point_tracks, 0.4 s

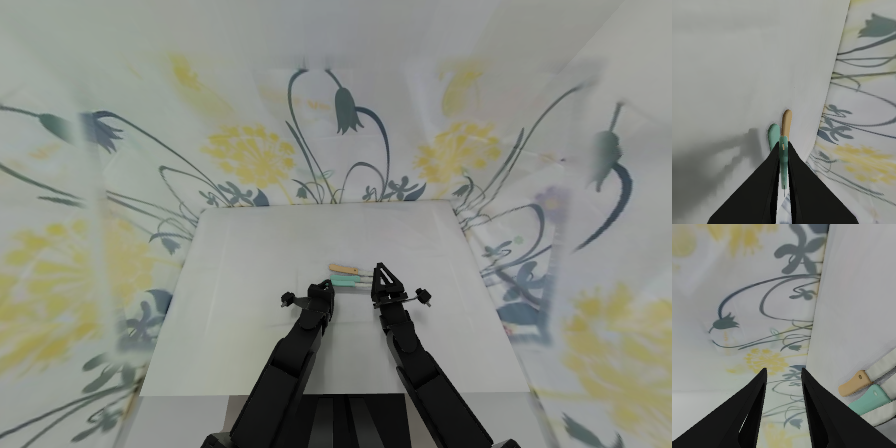R 118 125 515, -19 -84 50, -1 51 86, 39. L -25 184 579, 21 -37 91, 4 -92 -38, 8. Base. Camera 641, 1 -49 -87
0: (394.4, 317.2, 0.455)
1: (381.4, 266.0, 0.490)
2: (376.9, 272.6, 0.540)
10: (315.7, 315.0, 0.471)
11: (327.8, 280.0, 0.574)
12: (327.6, 287.2, 0.585)
base: (0.000, 0.000, 0.000)

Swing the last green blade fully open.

0: (399.2, 318.0, 0.451)
1: (385.9, 266.2, 0.485)
2: (380.8, 272.8, 0.537)
10: (319.2, 315.3, 0.474)
11: (329.9, 290.7, 0.591)
12: (329.7, 296.8, 0.593)
base: (0.000, 0.000, 0.001)
